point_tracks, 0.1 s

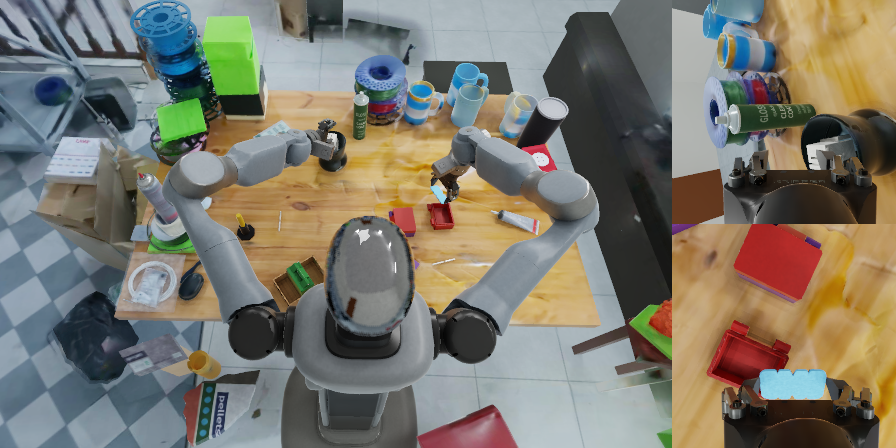R 360 -104 1368, -4 40 92, -47 -82 33, 75. L -10 -325 1368, 37 -37 86, -24 85 47, 57. Camera 1229, -1 -48 -88
0: (449.4, 176.8, 1.258)
1: (446.5, 205.1, 1.352)
2: (431.2, 183.6, 1.384)
10: (319.5, 137.4, 1.265)
11: (330.6, 141.8, 1.386)
12: (335.9, 120.6, 1.350)

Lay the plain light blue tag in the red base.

0: (458.1, 178.7, 1.244)
1: (446.2, 204.6, 1.338)
2: (440.6, 191.3, 1.360)
10: (319.5, 137.4, 1.265)
11: (330.6, 141.9, 1.386)
12: (335.9, 120.6, 1.350)
